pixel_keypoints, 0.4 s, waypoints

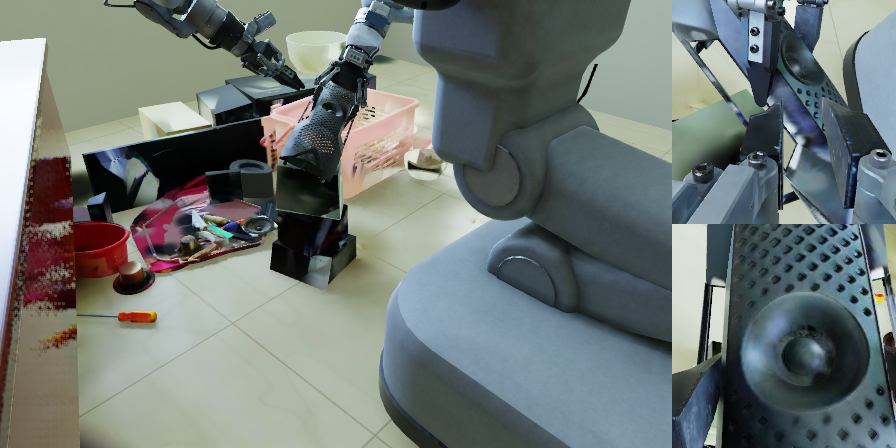R -16 -220 1107, -41 91 -10, -90 -42 -11, 73. L -76 -277 1054, 74 45 50, 54 5 -84, 19. Camera 780, 0 -85 -53

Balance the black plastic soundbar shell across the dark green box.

R497282512492365507468356522 L411237498466289495456295500
